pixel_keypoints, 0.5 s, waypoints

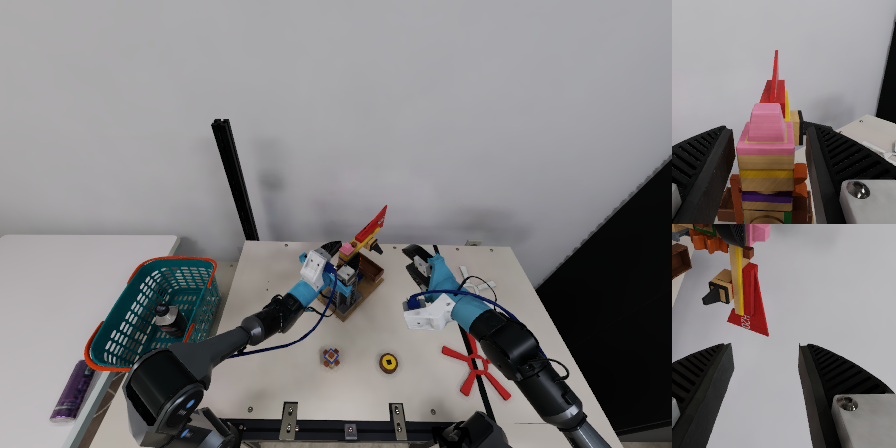R 168 81 616, -40 -44 80, -31 -76 -57, 47. L 31 76 751, 64 -55 54, 77 48 -42, 47. Camera 853, 3 -70 -71

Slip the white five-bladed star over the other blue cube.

R613591550580562545577533564 L481572462521536460502517461
